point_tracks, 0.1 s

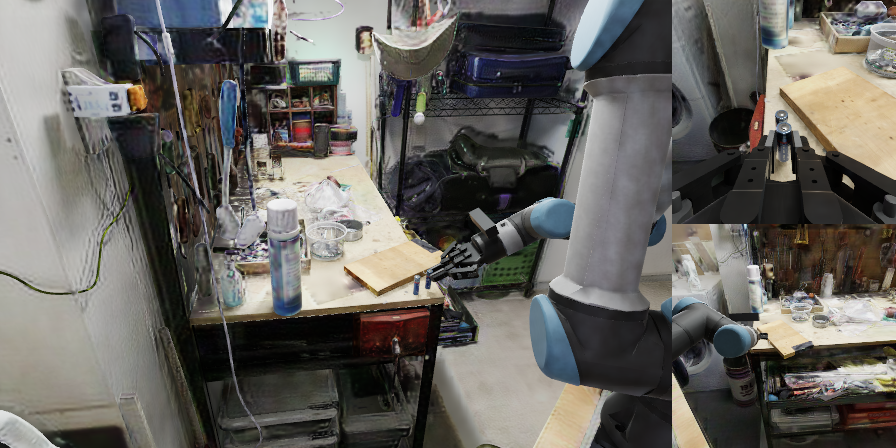R 239 116 909, -86 49 17, -8 -44 89, 13. Camera 560, -1 -90 -44
0: (484.0, 248.8, 0.889)
1: (439.3, 276.8, 0.894)
2: (435.0, 269.1, 0.923)

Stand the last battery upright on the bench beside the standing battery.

0: (483.6, 251.3, 0.890)
1: (438.2, 277.6, 0.901)
2: (435.5, 272.9, 0.919)
